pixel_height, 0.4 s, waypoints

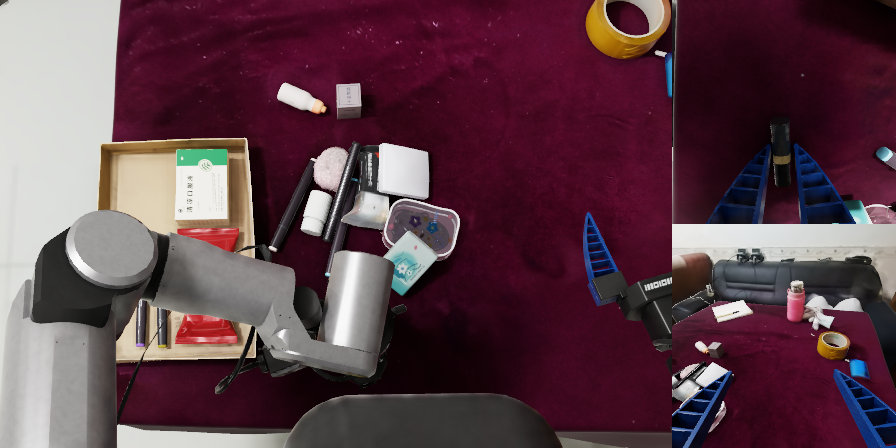R 335 905 224, -26 26 93, 96 1 27, 102. L 23 1133 102, 1 100 0, -36 0 93, 22. Camera 1151, 0 97 23, 100 0 0

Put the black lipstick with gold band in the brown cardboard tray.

L351341031501500501478
